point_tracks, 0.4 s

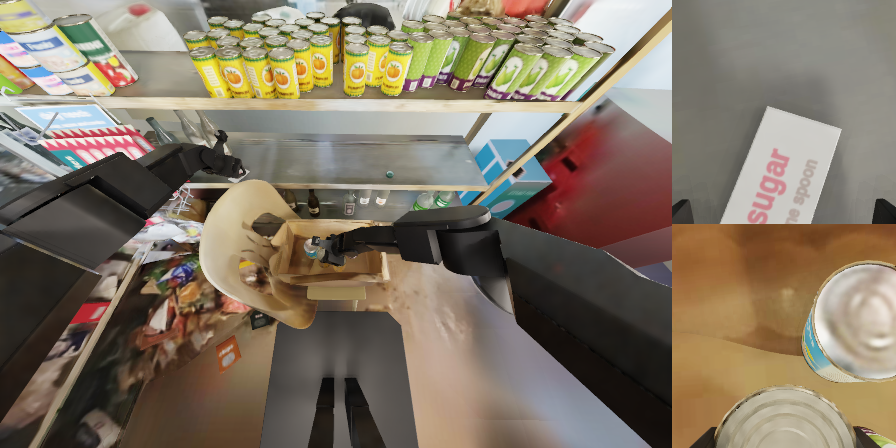R -46 119 728, -58 34 74, 11 -87 49, 50. L -377 -197 698, 11 -1 99, 98 18 -11, 71. Base. Camera 246, 1 -49 -87
0: (342.9, 247.0, 0.640)
1: (322.8, 263.6, 0.711)
2: (325.3, 246.4, 0.745)
10: (209.3, 160.5, 0.579)
11: (245.9, 172.8, 0.693)
12: (223.4, 169.1, 0.703)
base: (0.000, 0.000, 0.000)

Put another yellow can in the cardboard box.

0: (342.9, 247.3, 0.643)
1: (323.8, 258.6, 0.725)
2: (324.8, 251.6, 0.739)
10: (208.8, 160.0, 0.578)
11: (245.3, 172.4, 0.692)
12: (222.9, 168.6, 0.702)
